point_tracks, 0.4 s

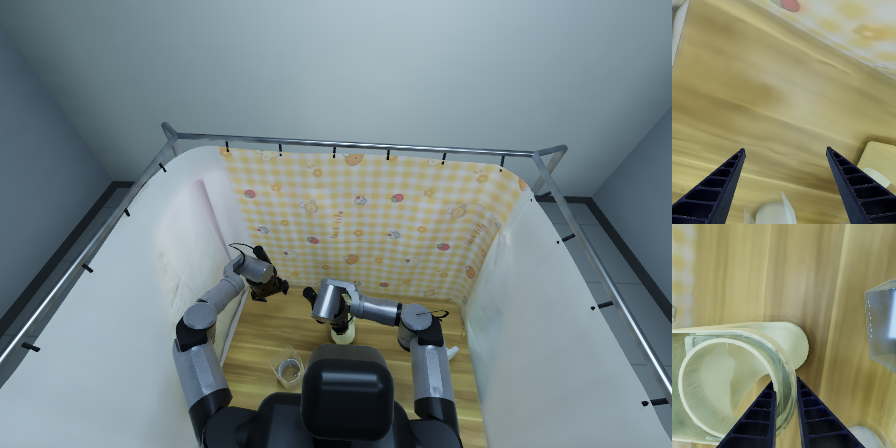R 32 374 1131, 27 51 82, 4 84 -54, 19. L -248 297 1230, 9 51 86, 94 -33 9, 80. Camera 1278, 1 -66 -75
0: (335.8, 315.2, 1.033)
1: (344.1, 318.3, 1.142)
2: (344.7, 328.7, 1.121)
10: (266.8, 286.9, 1.127)
11: (286.9, 292.3, 1.235)
12: (263.6, 300.8, 1.226)

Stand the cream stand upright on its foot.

0: (335.8, 316.2, 1.040)
1: (344.3, 321.8, 1.143)
2: (344.5, 327.2, 1.132)
10: (266.8, 286.9, 1.128)
11: (287.0, 292.3, 1.235)
12: (263.6, 300.9, 1.226)
